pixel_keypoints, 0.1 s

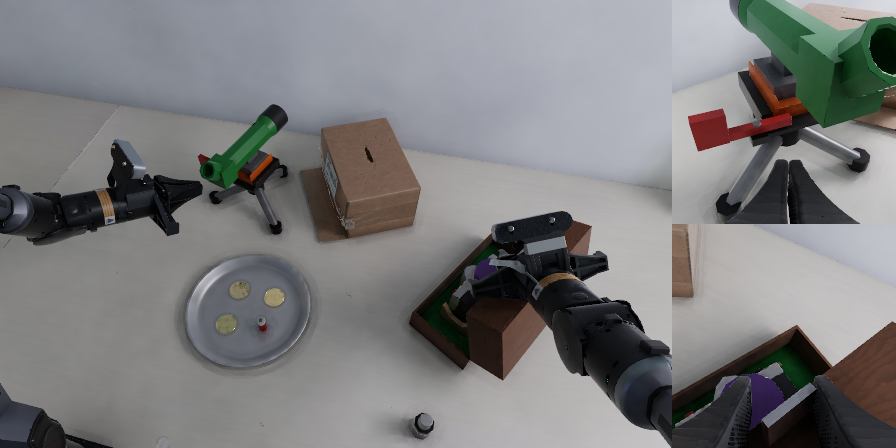R 255 44 630, 6 -27 96, 97 -23 -12, 33. L -244 -61 770, 77 -24 60, 59 64 -49, 0. Camera 688, 0 -60 -80

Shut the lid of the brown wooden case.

R690563526645547527684526524 L286470500
